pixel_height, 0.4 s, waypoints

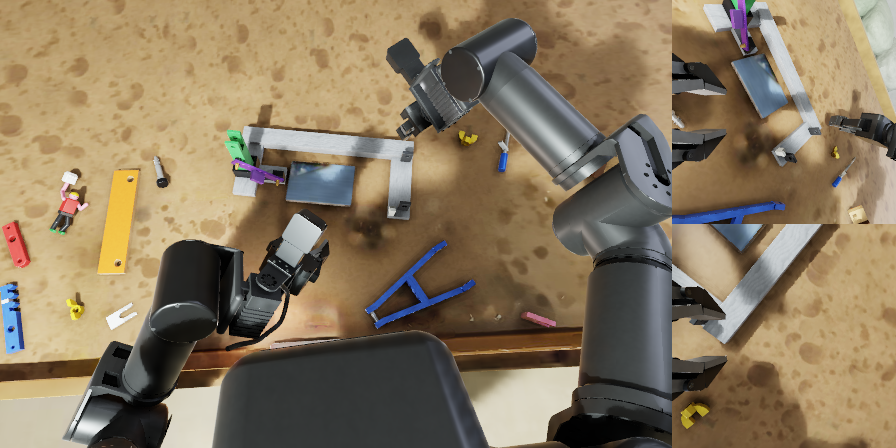R 166 752 460, -6 96 26, 83 -10 55, 40. L -45 703 194, 32 71 63, 82 12 -55, 38. Camera 848, 0 95 31, 100 0 0

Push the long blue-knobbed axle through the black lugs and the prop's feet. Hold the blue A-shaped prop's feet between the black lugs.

R476129097512553505499 L371281100482541510501
